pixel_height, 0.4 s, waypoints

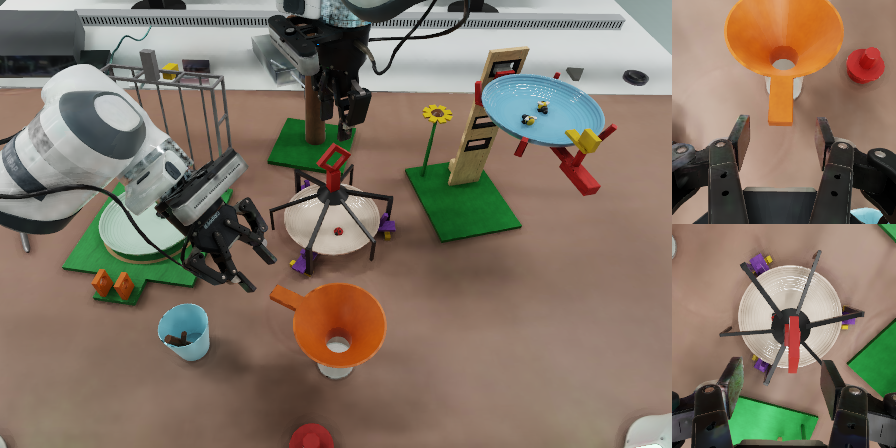R 12 438 588, -3 100 -3, -51 1 86, 56. L -102 550 367, 64 70 -32, -44 -1 -90, 50. Camera 728, 2 76 65, 100 -3 0

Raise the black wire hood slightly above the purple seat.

R335131267503502496499 L259272178500500500499
